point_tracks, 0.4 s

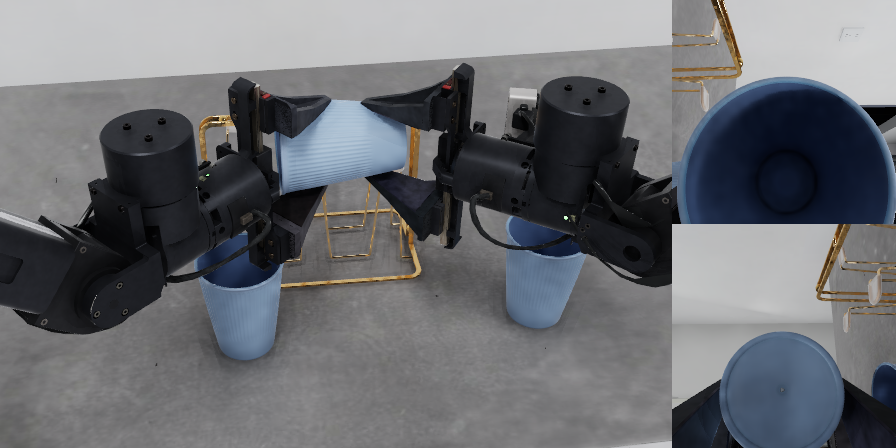R 32 -72 704, -86 -29 42, 2 80 59, 64. L -13 -68 700, 66 -45 61, 1 -80 -60, 75. Camera 598, 0 -80 -61
0: (504.6, 177.9, 0.654)
1: (373.8, 96.6, 0.679)
2: (372.8, 181.4, 0.729)
10: (216.2, 205.3, 0.627)
11: (320.2, 95.2, 0.671)
12: (320.3, 189.9, 0.728)

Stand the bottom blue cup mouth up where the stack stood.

0: (504.7, 177.6, 0.653)
1: (374.0, 83.4, 0.672)
2: (372.8, 191.8, 0.736)
10: (216.5, 205.4, 0.627)
11: (320.5, 116.7, 0.684)
12: (320.6, 170.9, 0.717)
